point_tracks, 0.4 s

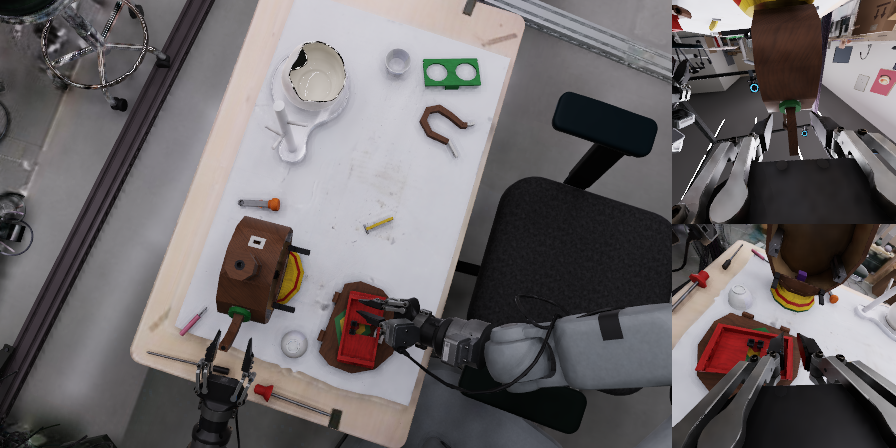R 51 158 940, -74 -18 64, 11 -98 -15, 21. L -178 200 861, 25 -96 -15, -97 -26 2, 52. Camera 1037, 1 -13 -99
0: (416.2, 326.6, 0.863)
1: (361.5, 317.4, 0.943)
2: (364.0, 296.5, 0.937)
10: (219.3, 401.1, 0.879)
11: (214.3, 333.6, 0.862)
12: (253.9, 344.3, 0.860)

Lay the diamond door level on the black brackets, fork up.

0: (423.6, 322.3, 0.864)
1: (370.9, 316.0, 0.950)
2: (374.0, 294.5, 0.947)
10: (219.1, 401.1, 0.879)
11: (214.0, 333.6, 0.862)
12: (253.8, 344.4, 0.861)
